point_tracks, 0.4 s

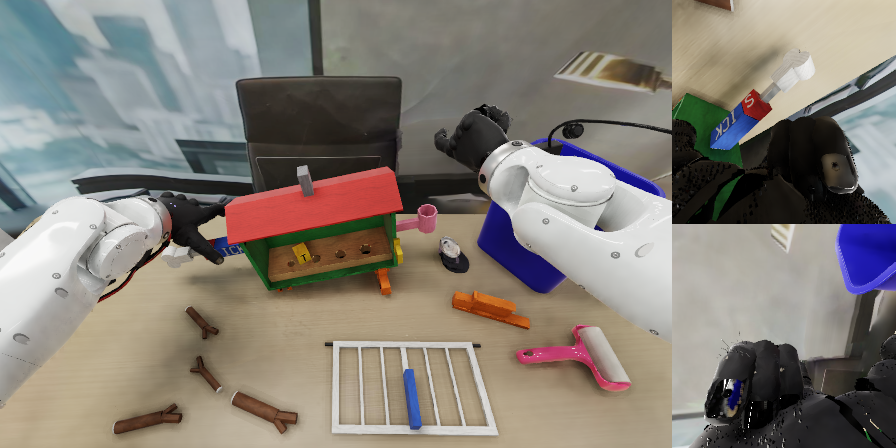R 263 -154 558, 59 -20 79, 60 76 -26, 92, tips -72 -87 202, -62 -211 199, -21 -125 110, -6 -125 109, 8 -117 98. L -276 35 639, 16 66 73, -12 -72 68, 94, tips -72 79 200, -53 216 201, -19 123 108, -9 124 94, 8 116 92. Camera 612, 0 -69 -72
0: (465.5, 136.1, 0.464)
1: (461.2, 117.0, 0.572)
2: (506.2, 159.8, 0.543)
3: (-0.072, -0.087, 0.202)
4: (-0.062, -0.211, 0.199)
5: (-0.021, -0.125, 0.110)
6: (-0.006, -0.125, 0.109)
7: (0.008, -0.117, 0.098)
10: (168.7, 198.6, 0.551)
11: (205.9, 221.1, 0.678)
12: (195.9, 263.6, 0.600)
13: (-0.072, 0.079, 0.200)
14: (-0.053, 0.216, 0.201)
15: (-0.019, 0.123, 0.108)
16: (-0.009, 0.124, 0.094)
17: (0.008, 0.116, 0.092)

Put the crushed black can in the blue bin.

0: (459.5, 152.8, 0.491)
1: (454.3, 150.7, 0.614)
2: (471.9, 204.5, 0.582)
4: (-0.062, -0.211, 0.200)
10: (168.7, 198.5, 0.552)
11: (206.0, 221.1, 0.678)
12: (195.9, 263.5, 0.600)
